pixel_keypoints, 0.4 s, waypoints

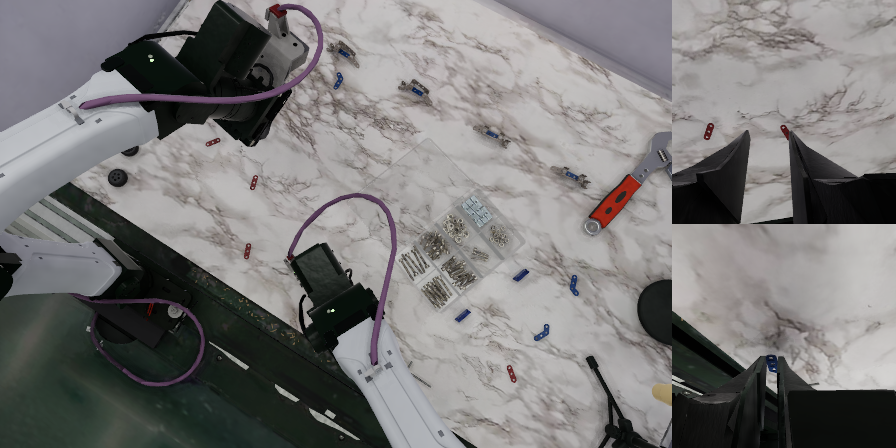R 38 186 723, 1 21 98, 81 -57 11, 9. L -122 -157 689, 31 -17 94, 74 67 -13, 29. Camera 770, -1 -19 -98

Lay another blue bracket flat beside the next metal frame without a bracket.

R526674484518672488528661486 L380345500435368500411335501
